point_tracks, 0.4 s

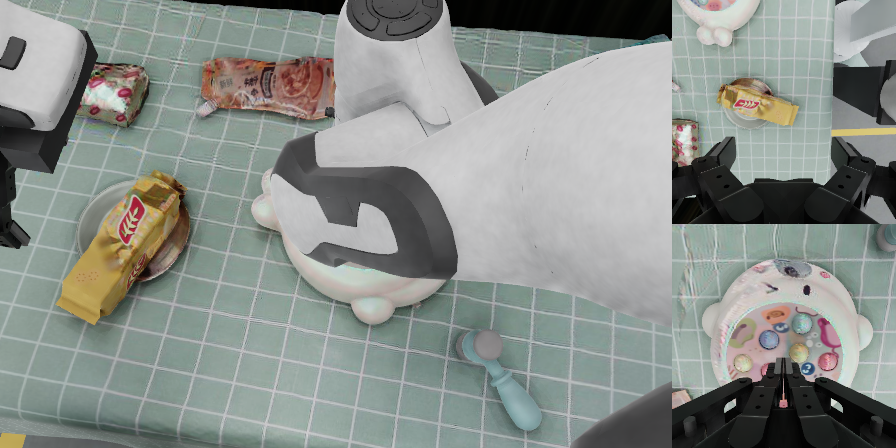R 45 -31 820, 1 38 93, -18 91 -37, 2. L -242 -30 585, -1 41 91, -18 90 -40, 85. Camera 840, 0 -41 -91
0: (380.6, 145.6, 0.709)
1: (377.2, 187.8, 0.824)
2: (374.1, 204.9, 0.816)
10: (-32.2, 102.8, 0.475)
11: (11.9, 245.5, 0.564)
12: (56.7, 131.1, 0.606)

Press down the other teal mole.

0: (333.2, 119.0, 0.724)
1: (335.4, 167.7, 0.838)
2: (332.0, 182.8, 0.830)
